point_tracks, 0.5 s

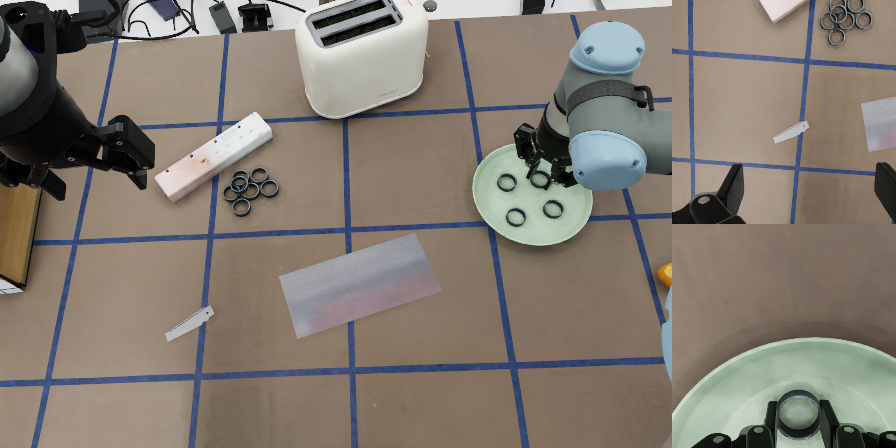R 354 -81 894, 9 43 90, 71 60 -37, 32. L -255 -40 568, 6 39 92, 99 -12 -1, 87. Camera 813, -6 -42 -90
0: (561.5, 136.7, 0.787)
1: (528.2, 168.8, 0.904)
2: (554.1, 186.0, 0.885)
10: (40.2, 126.0, 0.458)
11: (152.3, 181.4, 0.568)
12: (55.8, 193.6, 0.569)

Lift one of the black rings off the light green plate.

0: (564.3, 129.9, 0.772)
1: (537.7, 169.2, 0.883)
2: (547.8, 175.8, 0.876)
10: (66.3, 166.0, 0.461)
11: (173.8, 183.7, 0.570)
12: (116.8, 207.8, 0.582)
